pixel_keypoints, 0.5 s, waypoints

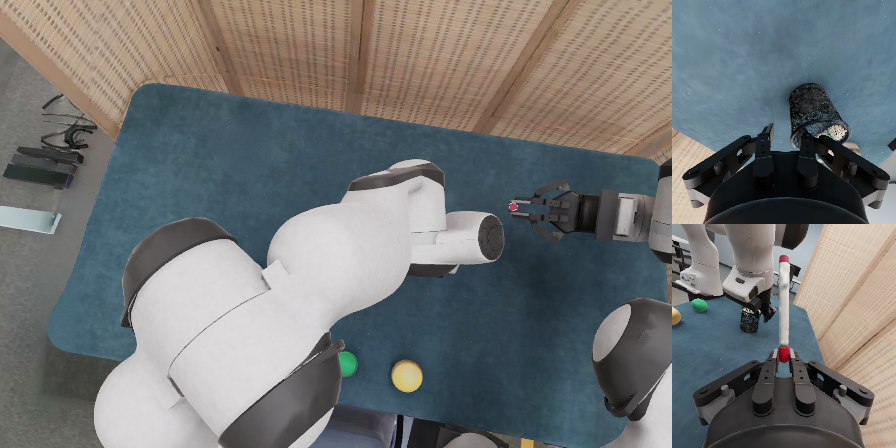R 376 -33 890, -91 -11 40, 9 -99 -7, 16. L 96 31 959, -43 3 90, -44 86 -24, 35. Camera 1021, 0 -26 -96

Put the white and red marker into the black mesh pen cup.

R749485500682483499683468501 L602507356560529377573488378
